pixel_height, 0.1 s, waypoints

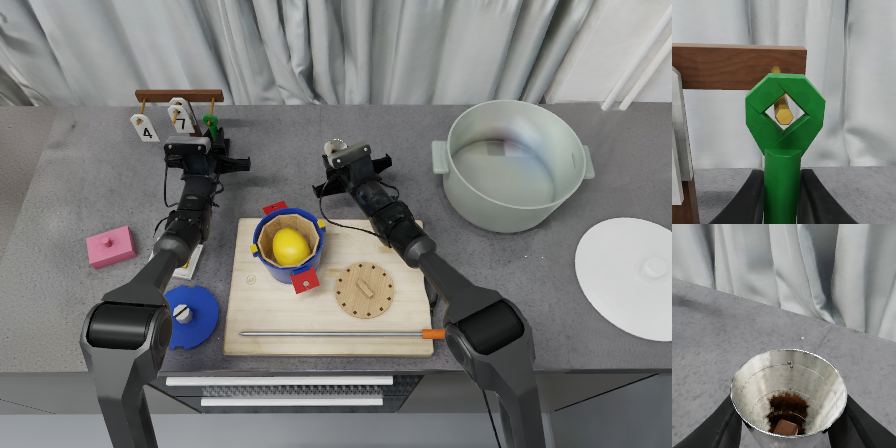R -6 775 585, -43 28 85, 89 -2 46, 42. L -249 748 620, 7 8 99, 100 0 -7, 14. Camera 870, -1 87 48, 100 1 0

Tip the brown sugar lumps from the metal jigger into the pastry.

R332146149491499506488 L216132122501499500493
